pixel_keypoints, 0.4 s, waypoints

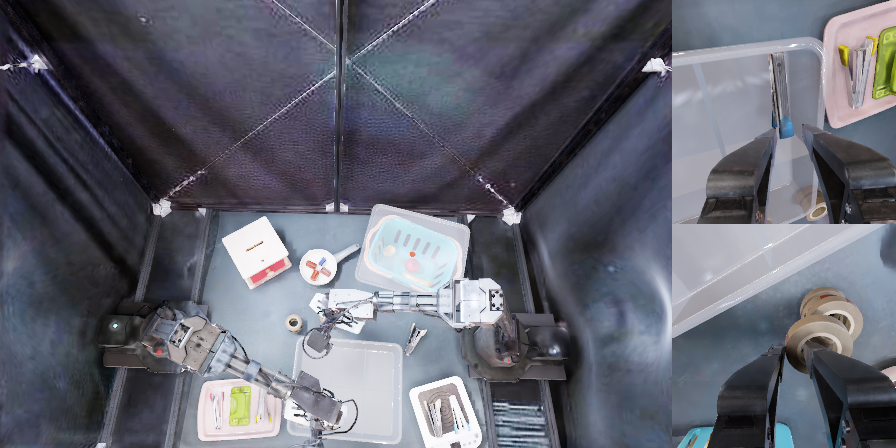R 10 273 1178, 3 44 90, -85 -46 25, 13. L -76 472 1064, -31 38 87, -95 -22 -25, 21. Camera 1250, 1 -44 -90

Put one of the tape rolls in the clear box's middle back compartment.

R512676441513689449507686444 L439765483425767487451768486
